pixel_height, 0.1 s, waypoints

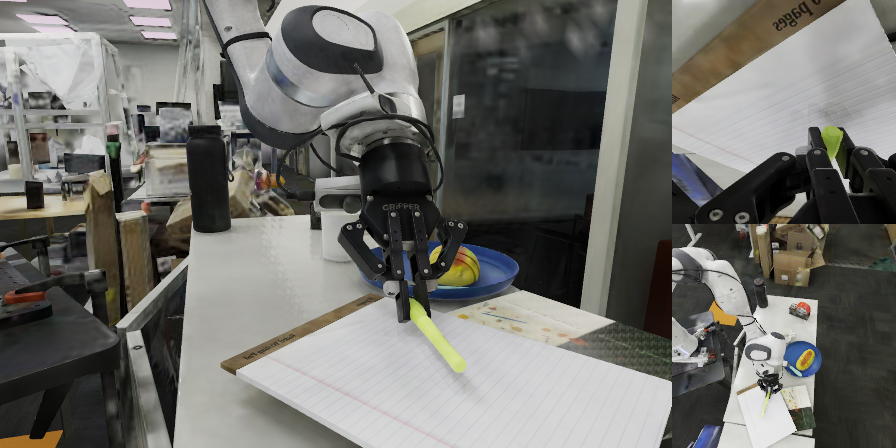R 73 175 419, 8 82 -57, 99 2 16, 15. Camera 238, 0 22 98, 100 0 0

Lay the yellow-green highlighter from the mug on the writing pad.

R423318051503499499515
